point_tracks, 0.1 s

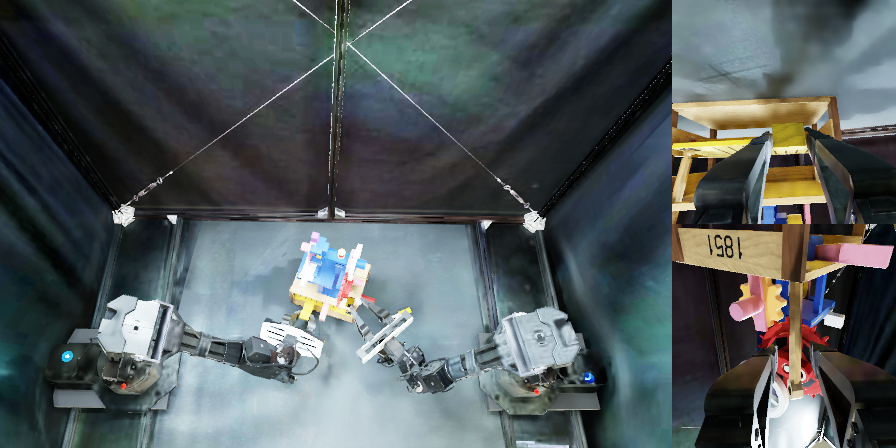R 52 192 1115, -63 -67 39, -77 58 -25, 24. L -79 235 1205, 20 -27 94, -95 -29 12, 24. Camera 1231, 3 -45 -89
0: (392.8, 345.2, 1.068)
1: (365.1, 300.1, 1.120)
2: (351.0, 311.7, 1.109)
10: (291.1, 340.2, 1.092)
11: (296.5, 313.9, 1.207)
12: (312.9, 319.3, 1.202)

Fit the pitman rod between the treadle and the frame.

0: (403.8, 332.8, 1.078)
1: (364.7, 297.0, 1.123)
2: (354.2, 312.9, 1.110)
10: (291.1, 340.1, 1.092)
11: (298.6, 314.5, 1.207)
12: (310.7, 318.5, 1.203)
